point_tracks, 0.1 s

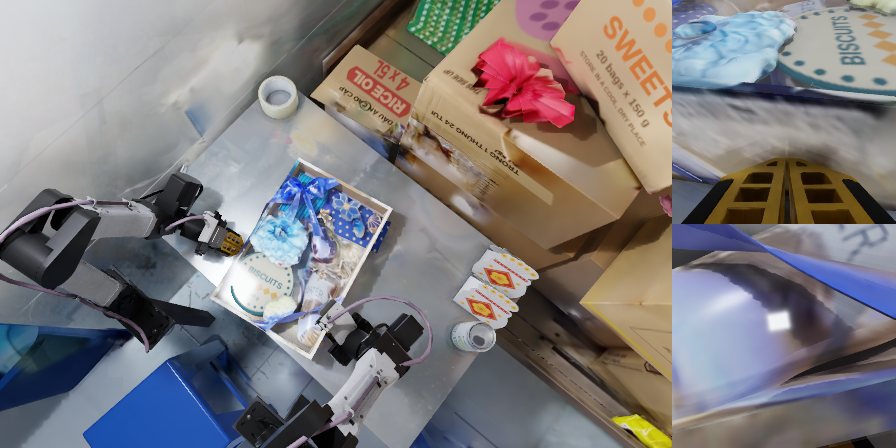R -9 228 954, -54 -18 83, 67 -69 29, 0. L -222 57 990, 87 44 23, -37 89 -28, 0. Camera 1011, 0 -26 -97
0: (363.8, 348.9, 0.855)
1: (328.9, 329.9, 0.951)
2: (334.9, 323.1, 0.957)
10: (190.6, 226.0, 0.963)
11: (238.0, 252.6, 0.988)
12: (241.8, 244.7, 0.993)

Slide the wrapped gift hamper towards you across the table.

0: (345.7, 354.4, 0.840)
1: (306.9, 328.9, 0.923)
2: (313.3, 322.0, 0.929)
10: (193.1, 223.8, 0.957)
11: (239.3, 252.9, 0.972)
12: (243.6, 245.1, 0.976)
